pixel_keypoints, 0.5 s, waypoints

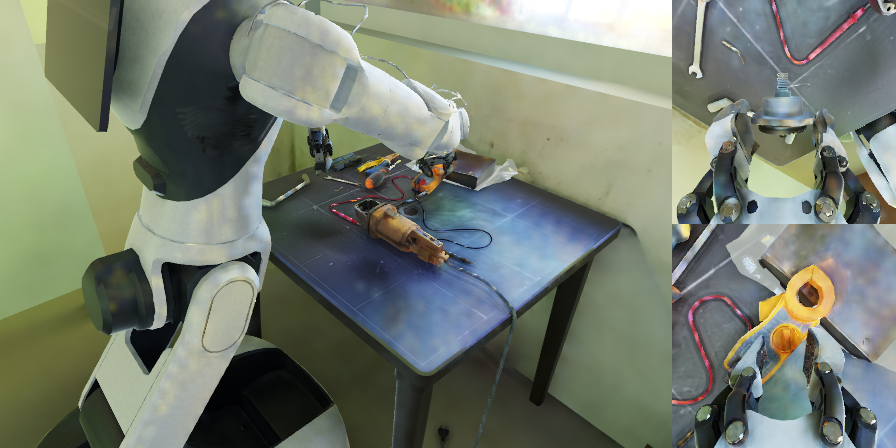R 282 -159 1318, 12 27 96, 99 -15 -8, 39. L -37 -164 1209, 13 86 49, 0 50 -87, 59. Camera 649, 0 -84 -55

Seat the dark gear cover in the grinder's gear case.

R606363450584393454608395457 L479334499493404501497396472
